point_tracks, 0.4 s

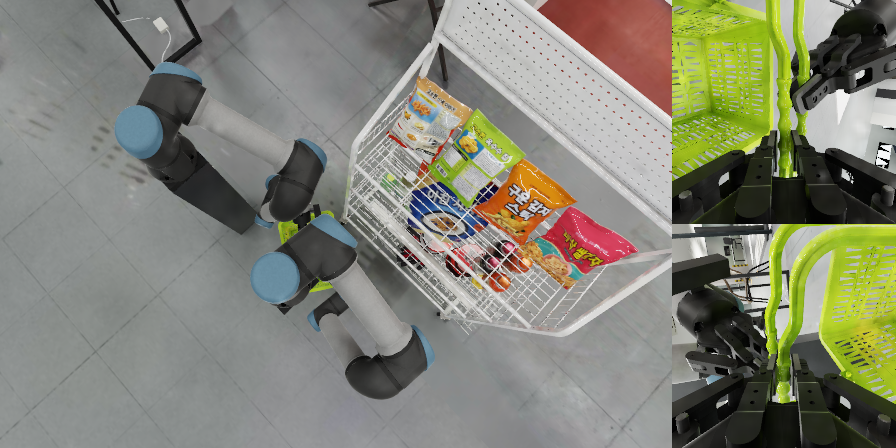R -82 117 1640, -61 -70 36, 6 42 91, 12. L -130 86 1640, 7 91 41, 13 40 -91, 12. Camera 2031, 0 -17 -99
0: (334.0, 273.6, 1.596)
1: (315.9, 250.7, 1.625)
2: (316.7, 253.4, 1.654)
10: (301.6, 218.3, 1.592)
11: (304.9, 246.6, 1.626)
12: (304.5, 243.1, 1.655)

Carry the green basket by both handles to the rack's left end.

0: (327.8, 269.1, 1.604)
1: (310.1, 246.7, 1.637)
2: (310.7, 248.5, 1.655)
10: (295.5, 214.8, 1.601)
11: (298.8, 242.3, 1.641)
12: (298.6, 240.2, 1.659)
